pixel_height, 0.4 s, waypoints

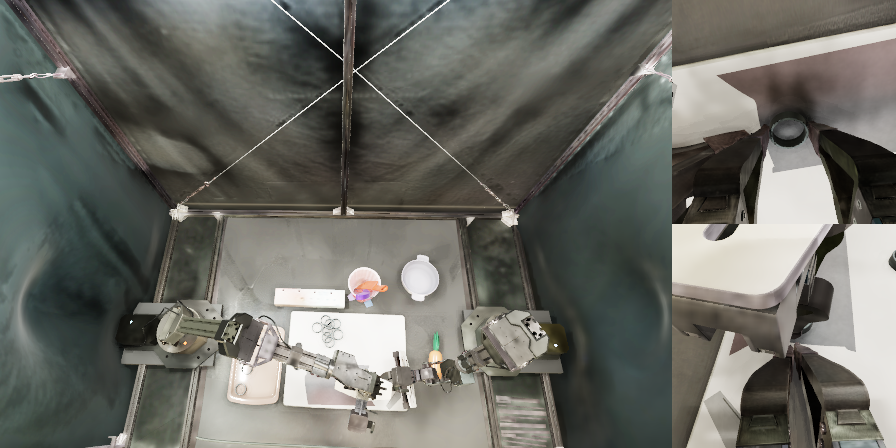R 118 1217 85, -87 48 -12, -13 0 99, 0. L 77 1214 83, -2 100 2, -99 -3 16, 30. Camera 1234, 0 89 45, 100 0 0

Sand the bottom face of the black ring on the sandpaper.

R376385012501499497500 L362384022499499498484
